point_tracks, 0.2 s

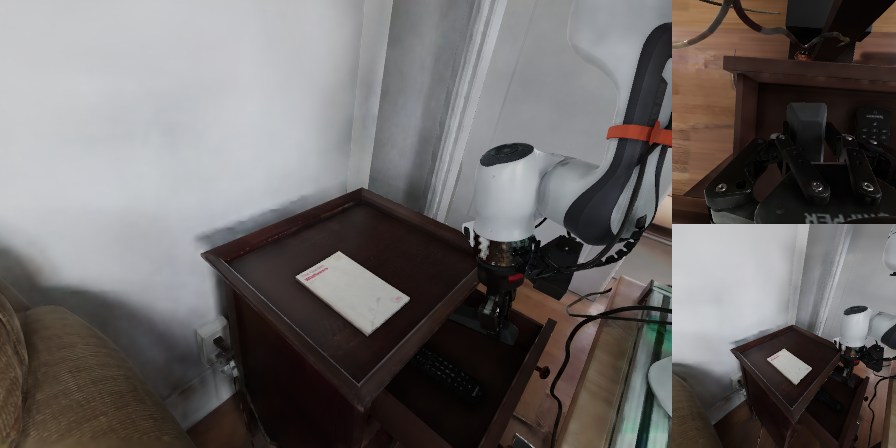R 311 197 619, 19 88 43, -65 44 -62, 46. Camera 675, 7 -85 -52
0: (500.2, 275.9, 0.567)
1: (503.9, 316.3, 0.640)
2: (492.3, 338.3, 0.599)

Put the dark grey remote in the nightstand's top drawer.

0: (504.2, 293.9, 0.564)
1: (495.4, 340.3, 0.625)
2: (490.7, 348.5, 0.609)
